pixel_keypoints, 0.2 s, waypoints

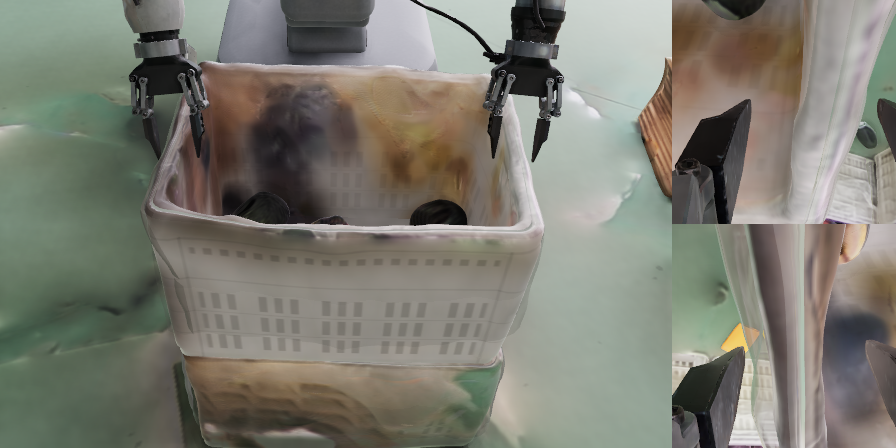R -216 -100 938, 10 95 30, 99 -7 -9, 53. L 244 -98 938, -10 96 27, 99 9 6, 54. Camera 1149, 2 -72 -70

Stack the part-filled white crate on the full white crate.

R329259510310394511376387510 L691264516709398519642389519
